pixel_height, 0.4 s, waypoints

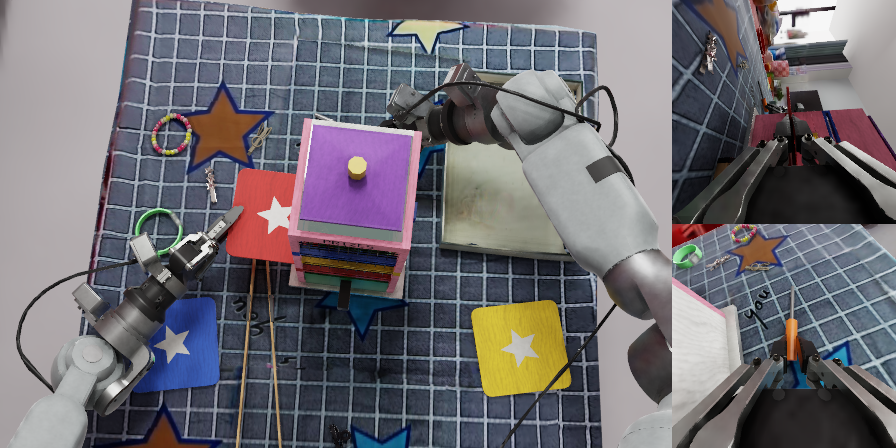R 57 1136 457, -63 76 17, 40 13 91, 16. L -138 1057 310, 68 0 74, 0 -100 0, 4. Camera 1155, 0 96 27, 100 0 0

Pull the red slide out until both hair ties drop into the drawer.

R372137020500500500484 L229211098500500500496
